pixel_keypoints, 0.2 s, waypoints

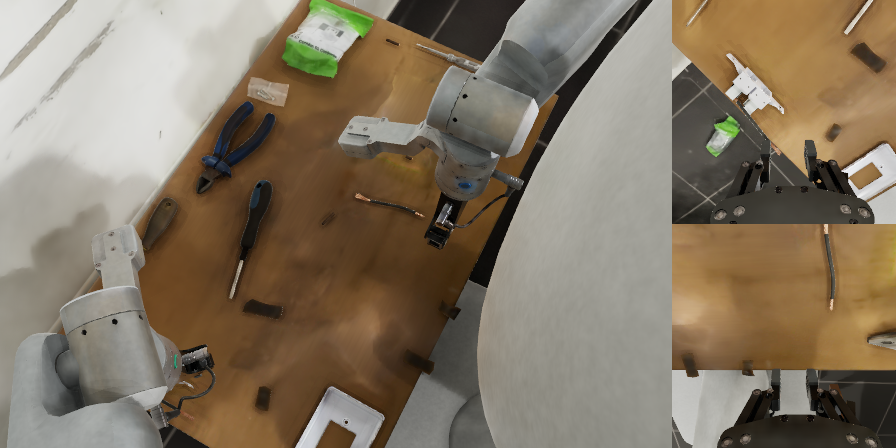R 134 7 843, 1 42 91, 48 -80 36, 23. L -173 165 743, -4 28 96, 93 -33 14, 30. Camera 862, 0 -41 -91

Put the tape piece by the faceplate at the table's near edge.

R628348527605442525618408523 L354714550395752529356746541
